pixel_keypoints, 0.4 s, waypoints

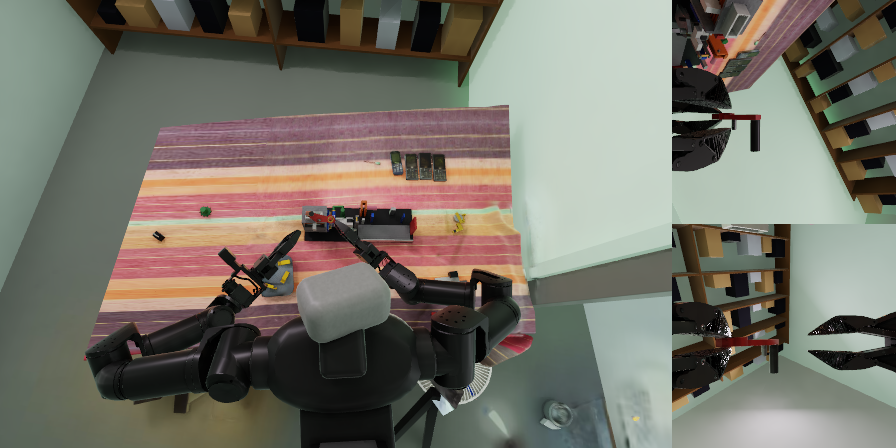R 5 -2 1047, -69 -69 -23, 28 5 -96, 10. L -121 29 1010, 67 -73 15, 28 6 -96, 21. Camera 1286, -2 -30 -96

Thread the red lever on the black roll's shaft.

R526535500500499494502498504 L448533509476491514474490505
